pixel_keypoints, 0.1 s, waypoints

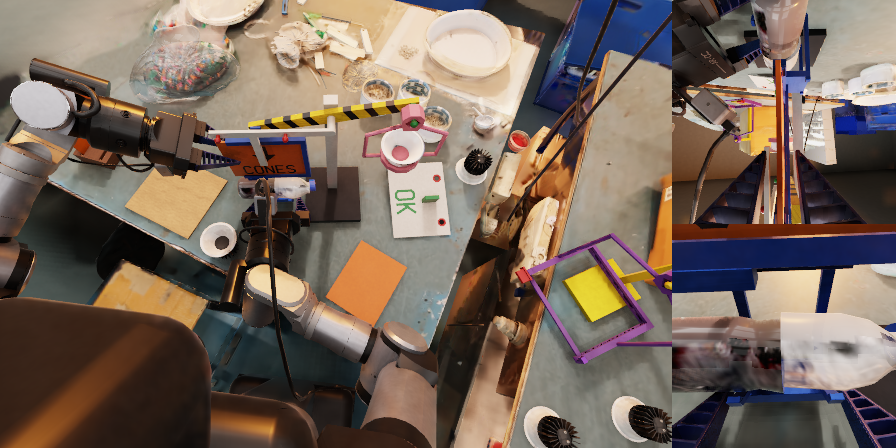R -139 -65 807, -2 -74 67, 100 -2 1, 89. L -196 -134 643, 85 17 50, -2 -94 35, 29. Camera 762, 0 -35 -94

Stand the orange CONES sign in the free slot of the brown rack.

R439516501428461501460461501 L333370497402391491401405507
